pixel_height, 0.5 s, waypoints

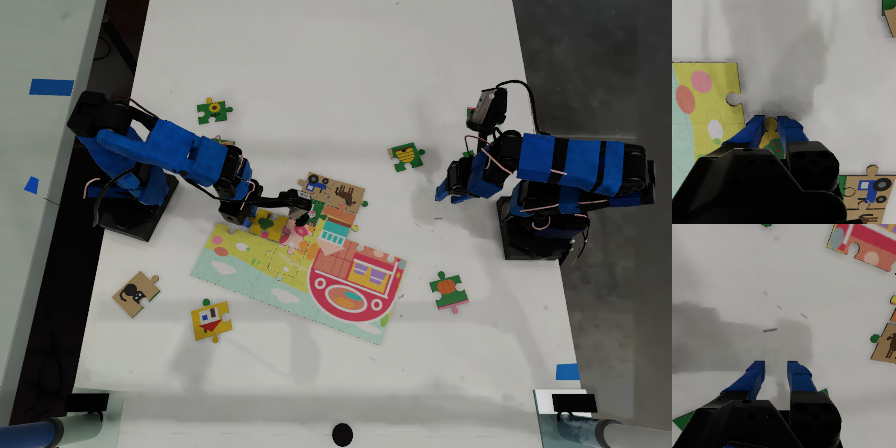R 179 578 277, -20 98 6, -98 -20 5, 18. L -135 624 268, 1 100 0, 35 0 94, 10. Camera 636, 1 93 37, 100 -1 0

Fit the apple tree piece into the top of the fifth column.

R445196058500500500499 L251212014500500499515
